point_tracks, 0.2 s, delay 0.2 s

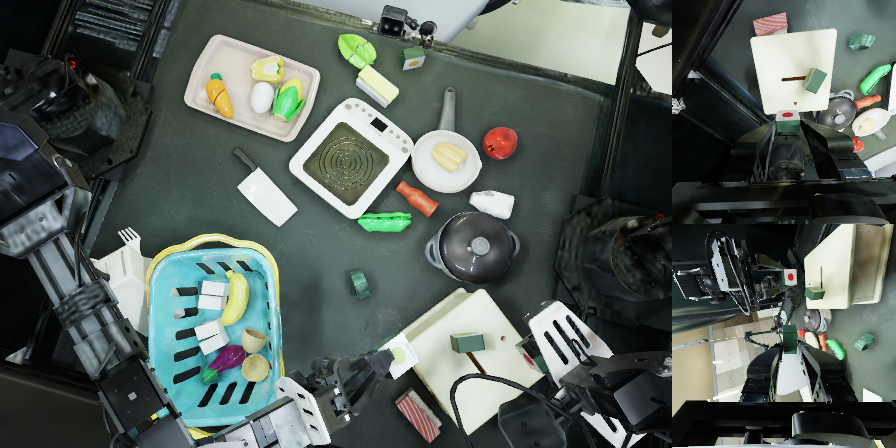R 48 149 475, 86 -29 42, -35 26 90, 20. L 256 168 538, -7 19 98, -55 -83 12, 36. Camera 750, -1 -14 -99
0: (280.1, 409.0, 0.425)
1: (388.2, 359.0, 0.457)
2: (372.0, 358.0, 0.493)
10: (606.2, 372.0, 0.421)
11: (526.7, 338.9, 0.542)
12: (554.1, 377.8, 0.535)

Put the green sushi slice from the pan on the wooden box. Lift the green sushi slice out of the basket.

0: (279.8, 407.6, 0.438)
1: (385.3, 360.5, 0.467)
2: (375.2, 359.0, 0.494)
10: (610.9, 388.9, 0.415)
11: (532.2, 356.0, 0.535)
12: (553.4, 386.6, 0.530)
